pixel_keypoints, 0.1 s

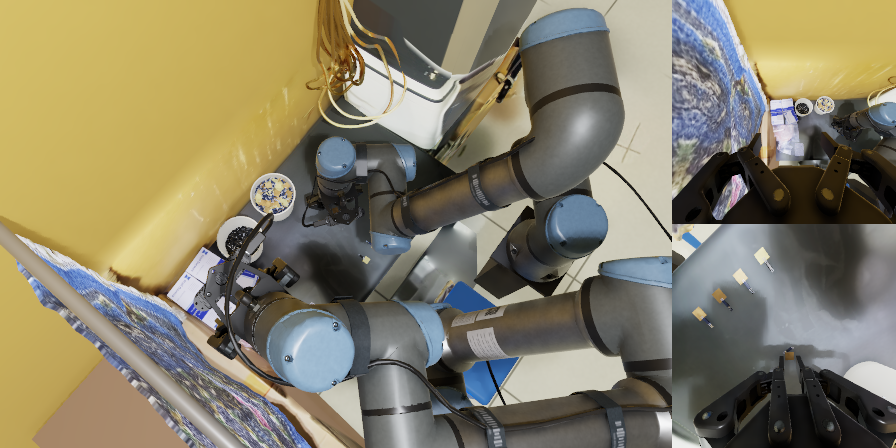R -4 -45 1301, -1 28 96, -96 28 -9, 20. L -140 110 785, -39 -4 92, 62 -75 23, 88. Camera 1255, 0 -28 -96

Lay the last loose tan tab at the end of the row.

R499449505508470504490478504
